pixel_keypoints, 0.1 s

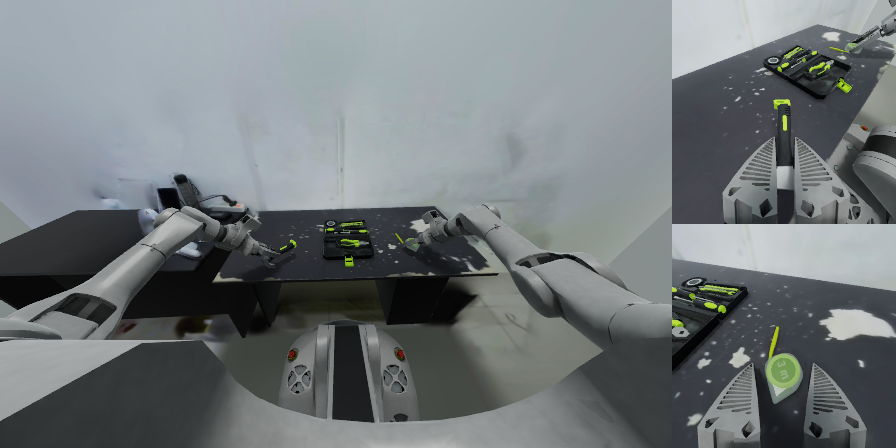R 377 93 927, -21 31 93, 94 -20 28, 98. L -261 125 804, 47 38 79, 71 37 -60, 30. Base. Camera 616, -2 -84 -55

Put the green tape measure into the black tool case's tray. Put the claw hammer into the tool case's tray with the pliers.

R591518504569530510582525497 L416531500440546512439541489 B500500500
